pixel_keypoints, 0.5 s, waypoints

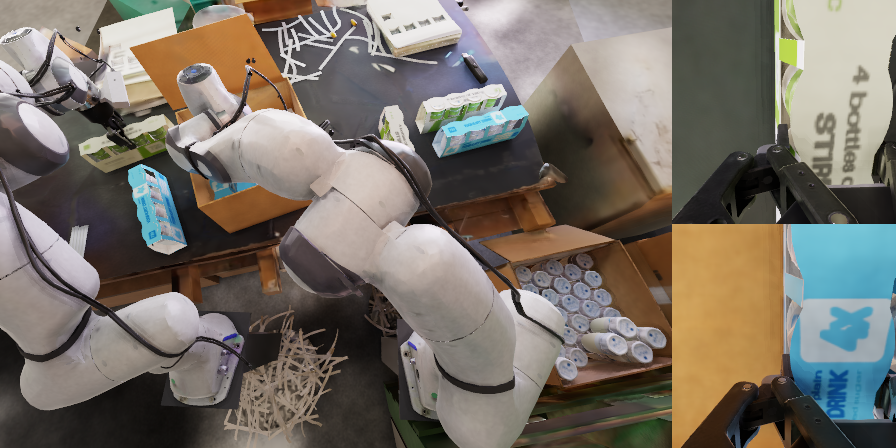R -292 -167 866, -4 37 93, -91 36 -18, 52. L -669 -274 919, 5 38 93, 43 83 -36, 53. Camera 825, -4 -35 -94

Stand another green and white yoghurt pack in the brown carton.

R392384504409419498398424506 L228290353268348381266335366
